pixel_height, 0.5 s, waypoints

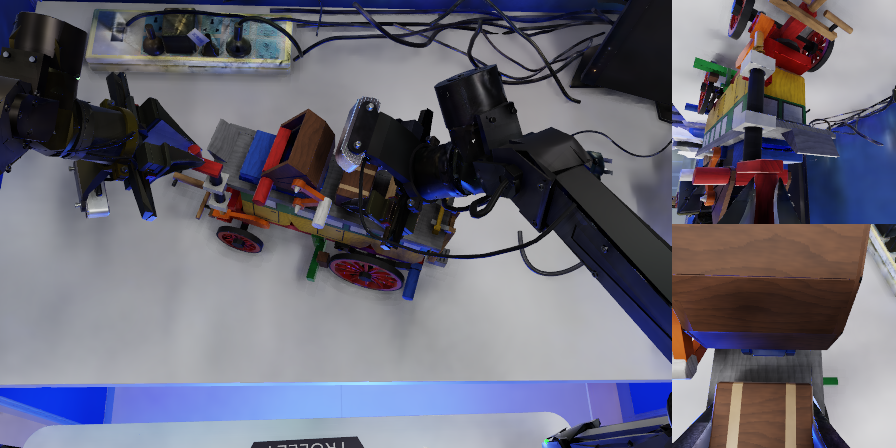R 65 673 326, -67 71 20, 29 1 96, 50. L -118 642 342, 68 71 19, -29 1 96, 13. Camera 856, 5 92 38, 100 -6 0

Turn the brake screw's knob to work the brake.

R359185183500499501459 L198150214501501499487
